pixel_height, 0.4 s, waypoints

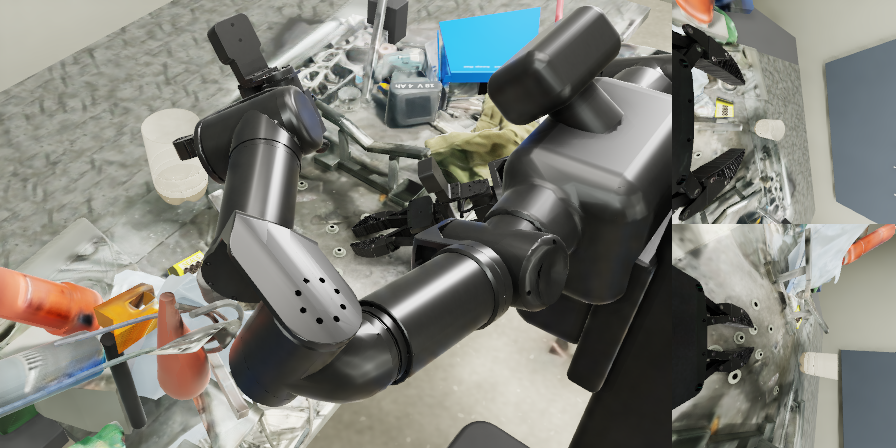R 46 985 967, -91 42 6, 7 0 100, 36. L -179 646 853, -54 59 60, 74 0 67, 105. Camera 1005, 0 70 72, 100 0 0

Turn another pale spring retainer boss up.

R317236045500508502501
